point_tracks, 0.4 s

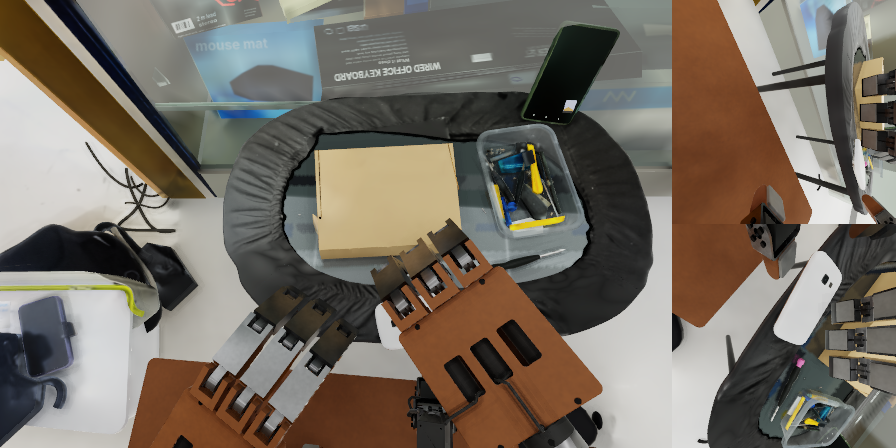R 124 146 501, 26 38 89, -33 90 -29, 70, tips -132 -44 138, -173 -125 128, -148 -154 131, -124 -180 117. L -43 250 529, 29 23 93, -18 -94 29, 121, tips -132 38 143, -216 178 107, -191 209 105, -161 232 94. Camera 565, -4 -36 -93
0: (429.8, 325.6, 0.395)
1: (444.4, 306.4, 0.514)
2: (425.5, 377.1, 0.488)
3: (-0.132, -0.044, 0.138)
4: (-0.173, -0.125, 0.128)
5: (-0.148, -0.154, 0.131)
6: (-0.124, -0.180, 0.117)
10: (261.2, 438.0, 0.417)
11: (295.3, 358.5, 0.549)
12: (312.3, 474.1, 0.508)
13: (-0.132, 0.038, 0.143)
14: (-0.216, 0.178, 0.107)
15: (-0.191, 0.209, 0.105)
16: (-0.161, 0.232, 0.094)

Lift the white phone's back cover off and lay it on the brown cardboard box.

0: (425.8, 320.0, 0.398)
1: (441.0, 302.1, 0.517)
2: (422.9, 371.6, 0.491)
3: (-0.132, -0.044, 0.139)
5: (-0.148, -0.154, 0.130)
6: (-0.125, -0.180, 0.117)
13: (-0.131, 0.038, 0.143)
14: (-0.216, 0.177, 0.107)
15: (-0.191, 0.209, 0.106)
16: (-0.160, 0.232, 0.095)
